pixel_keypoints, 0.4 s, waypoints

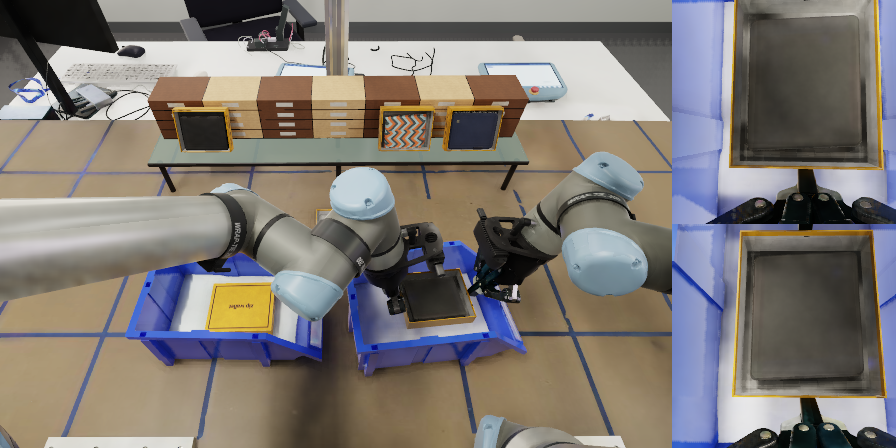R 260 126 719, -34 62 71, -11 -77 62, 0. L 113 138 710, 27 58 77, 11 77 -62, 0. Camera 759, 0 -62 -78

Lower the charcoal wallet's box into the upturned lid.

R659462460619535461615522463 L522469458538541459537528460
